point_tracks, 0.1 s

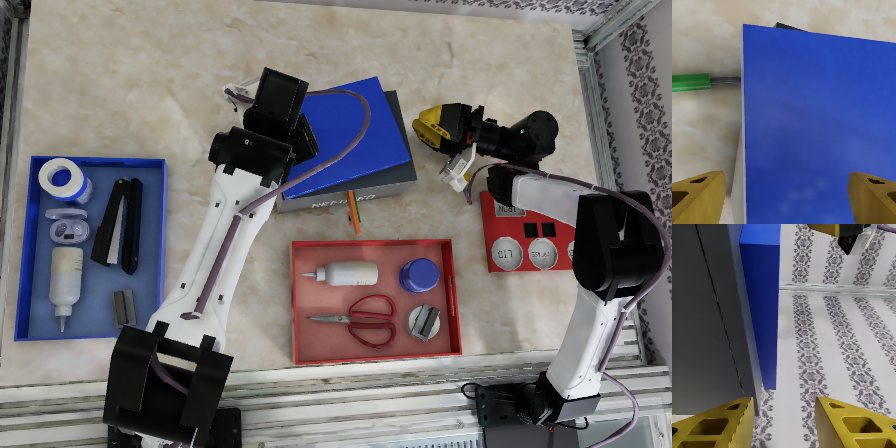R 149 -180 845, -96 -23 -15, 19 -16 -97, 30. L -88 -123 761, 1 -22 97, 92 -37 -10, 60. Camera 860, 19 -21 -96
0: (485.4, 138.0, 0.863)
1: (417.1, 125.6, 0.869)
2: (427.4, 115.0, 0.821)
10: (268.4, 151.4, 0.644)
11: (303.2, 135.6, 0.757)
12: (256.7, 155.2, 0.765)

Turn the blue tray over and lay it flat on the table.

0: (479.1, 138.0, 0.871)
1: (411.4, 124.9, 0.879)
2: (421.3, 113.1, 0.831)
10: (269.0, 156.3, 0.657)
11: (303.5, 139.7, 0.770)
12: (257.5, 159.0, 0.778)
